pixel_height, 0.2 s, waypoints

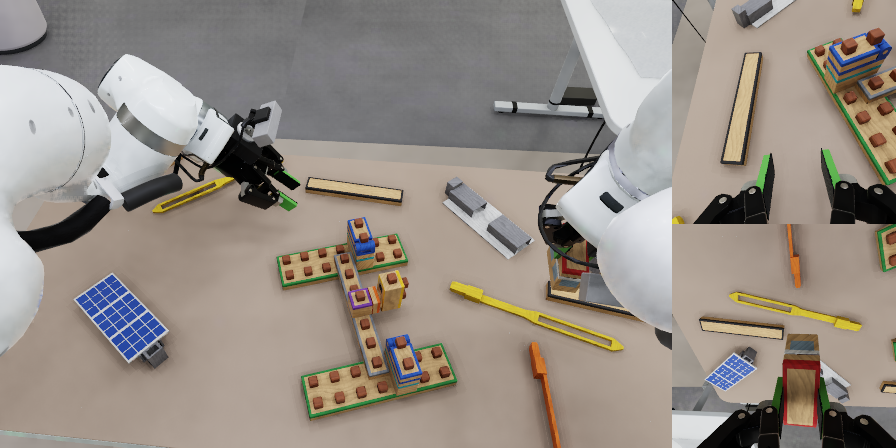R 303 515 384, 6 96 26, -99 2 15, 32. L -82 663 615, 71 71 -4, -6 1 -100, 48. Camera 738, 0 77 64, 100 0 0

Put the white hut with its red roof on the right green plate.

R530286222499491500469 L285172070499509500501
